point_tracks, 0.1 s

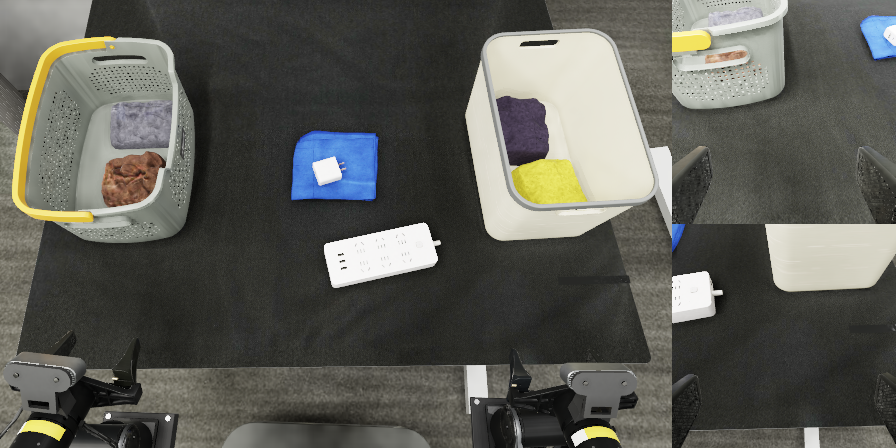R 321 198 730, 2 -52 85, 100 0 -3, 106. L -329 168 694, 8 -58 81, 99 11 -2, 84. Camera 958, 0 -35 -94
0: (586.7, 429.0, 0.627)
1: (510.3, 357.8, 0.732)
2: (597.0, 358.3, 0.728)
10: (55.0, 421.0, 0.596)
11: (137.9, 348.2, 0.693)
12: (64.7, 339.6, 0.695)

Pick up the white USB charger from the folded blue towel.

10: (61.6, 393.5, 0.596)
11: (149.0, 329.9, 0.692)
12: (78.8, 315.1, 0.698)
